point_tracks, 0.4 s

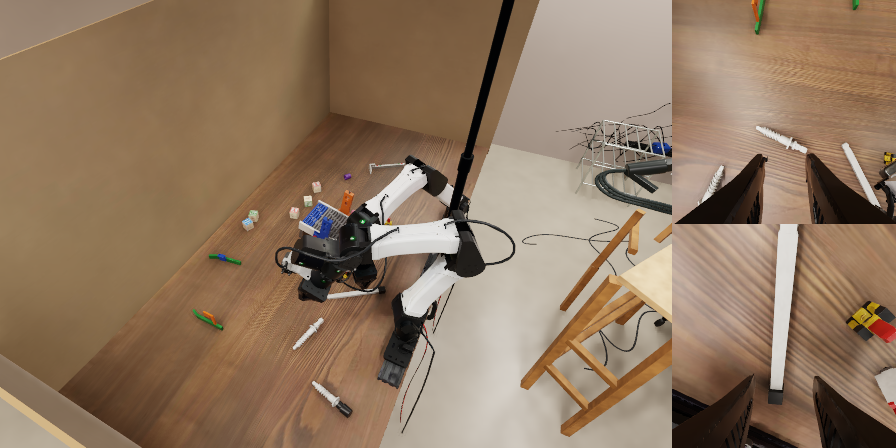R 81 175 1201, 5 71 70, -22 -68 70, 43. L -79 173 994, -47 50 73, 30 -68 66, 28. Camera 1046, 0 -70 -72
0: (361.9, 255.3, 1.117)
1: (364.8, 288.9, 1.179)
2: (359.4, 272.9, 1.223)
10: (326.6, 272.5, 0.906)
11: (308.5, 284.1, 1.010)
12: (301.8, 299.2, 0.978)

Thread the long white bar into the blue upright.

0: (363.2, 255.6, 1.118)
1: (364.9, 289.9, 1.177)
2: (360.8, 273.8, 1.223)
10: (326.6, 272.5, 0.907)
11: (308.5, 284.1, 1.010)
12: (301.7, 299.3, 0.978)
